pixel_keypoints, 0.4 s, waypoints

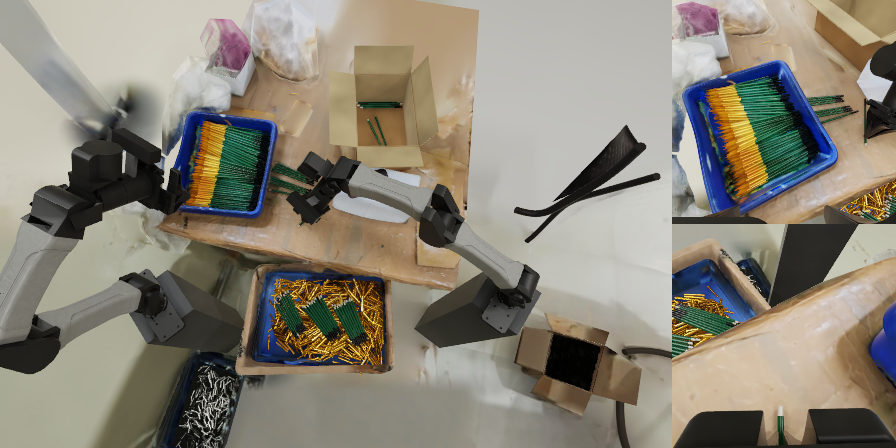R -88 -14 1063, -57 63 52, -71 -70 7, 4. L -364 -77 816, 38 -36 85, 86 48 -18, 73. Camera 1000, 1 -36 -93

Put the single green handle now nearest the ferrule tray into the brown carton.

R498417361466462363462454359 L292474500356465499321434500
